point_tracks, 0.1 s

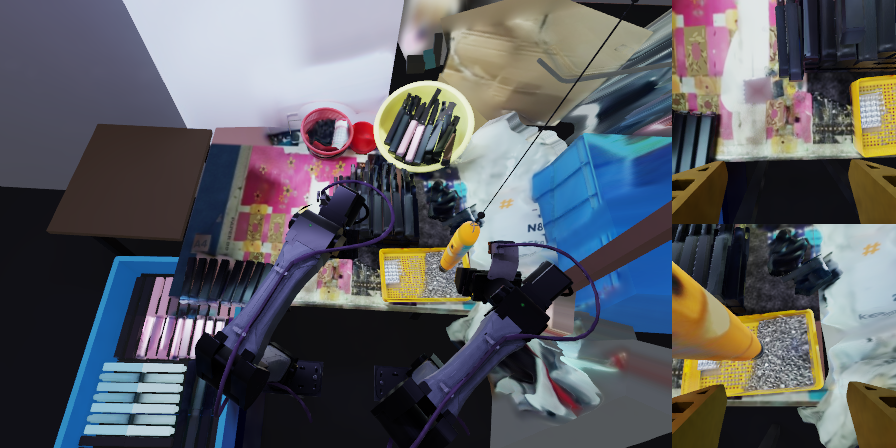R 324 111 827, -2 -27 96, 100 7 4, 70. L -12 43 840, 3 8 100, 100 6 -4, 70. Camera 1003, 0 -47 -88
0: (505.2, 298.1, 0.711)
1: (460.9, 272.1, 0.825)
2: (500.3, 274.8, 0.829)
10: (327.8, 240.8, 0.720)
11: (350.5, 243.9, 0.838)
12: (310.9, 241.6, 0.841)

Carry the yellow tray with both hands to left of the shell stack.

0: (506.5, 292.1, 0.738)
1: (465.3, 270.2, 0.854)
2: (501.5, 271.2, 0.855)
10: (345.7, 245.4, 0.745)
11: (362.3, 246.6, 0.865)
12: (326.4, 246.4, 0.865)
